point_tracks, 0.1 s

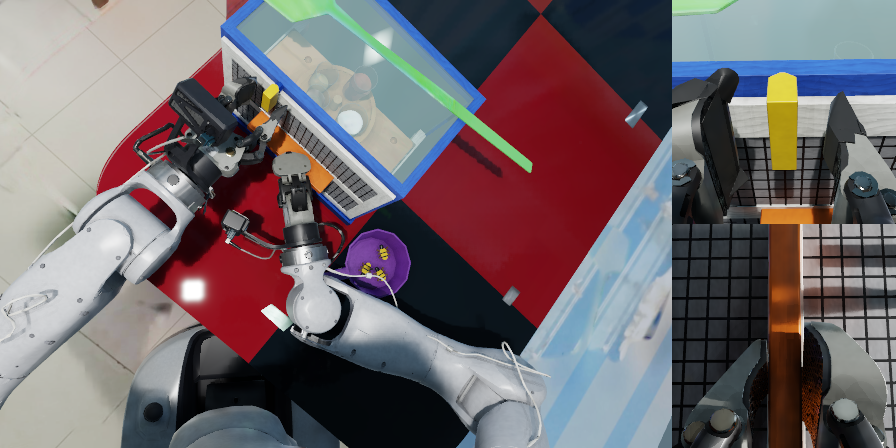R -79 -107 691, -18 -98 6, 22 -10 -97, 15. L -93 -166 564, 64 -74 22, 73 67 10, 37. Camera 846, 22 -10 -97
0: (300.7, 230.5, 0.684)
1: (286.7, 160.9, 0.708)
2: (289.2, 155.6, 0.674)
10: (202.8, 163.4, 0.538)
11: (282.7, 114.9, 0.567)
12: (250.4, 84.8, 0.561)

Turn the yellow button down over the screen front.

0: (300.7, 230.6, 0.684)
1: (287.3, 159.9, 0.700)
2: (288.7, 156.9, 0.681)
10: (201.4, 163.2, 0.538)
11: (281.3, 114.7, 0.567)
12: (248.5, 84.4, 0.561)
